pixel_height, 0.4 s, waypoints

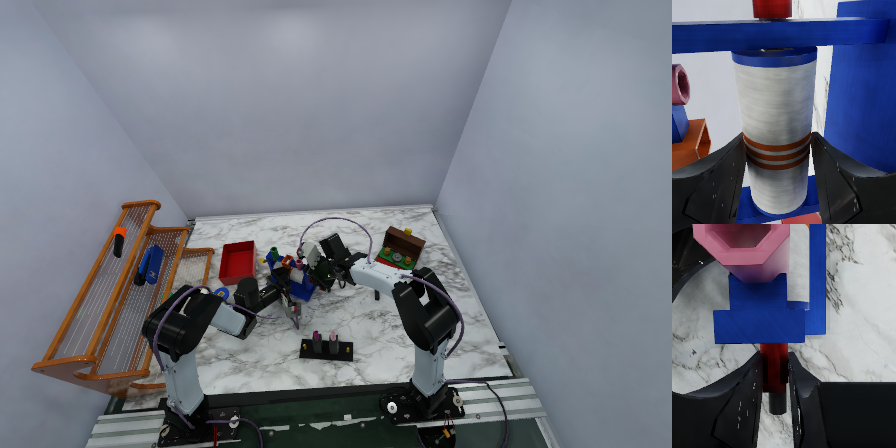R -82 805 472, -65 71 28, 40 1 91, 20. L -181 808 513, 70 18 69, -9 98 -17, 50. Camera 879, -1 74 68, 100 2 0

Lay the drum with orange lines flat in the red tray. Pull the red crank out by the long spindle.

R317282074500500500480 L289272071500500500458
